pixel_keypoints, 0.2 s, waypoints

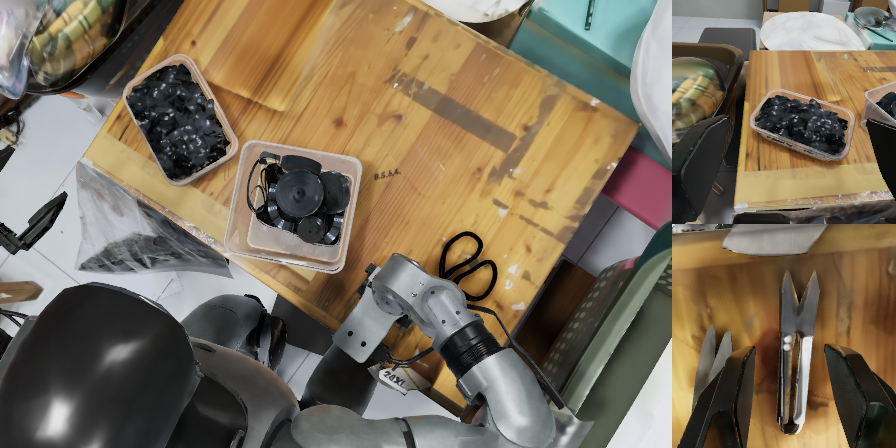R 60 109 877, -8 26 96, -77 -63 11, 38. L -353 -54 749, 64 -73 24, 77 62 -15, 82. Camera 905, -9 -7 -99

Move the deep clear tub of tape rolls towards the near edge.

R555590436551639444518588444
